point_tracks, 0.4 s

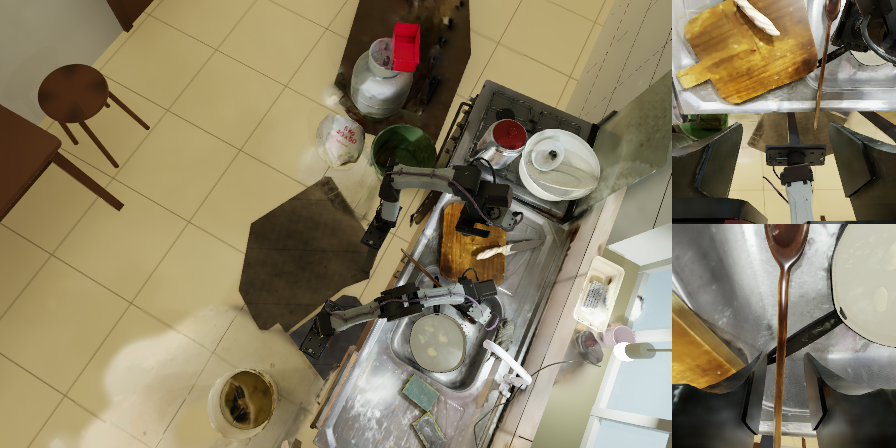R 449 276 1607, 24 35 91, -63 76 -12, 37. L 434 -5 1358, 42 50 75, -48 83 -28, 87. Camera 1638, 0 -32 -95
0: (455.8, 290.7, 1.498)
1: (459.8, 291.2, 1.610)
2: (450.7, 303.1, 1.603)
10: (465.3, 201.9, 1.267)
11: (465.8, 236.4, 1.342)
12: (479.1, 208.6, 1.373)

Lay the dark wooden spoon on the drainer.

0: (455.0, 288.4, 1.501)
1: (457.8, 289.3, 1.615)
2: (448.5, 300.4, 1.608)
10: (465.3, 201.9, 1.267)
11: (465.8, 236.4, 1.342)
12: (479.0, 208.6, 1.373)
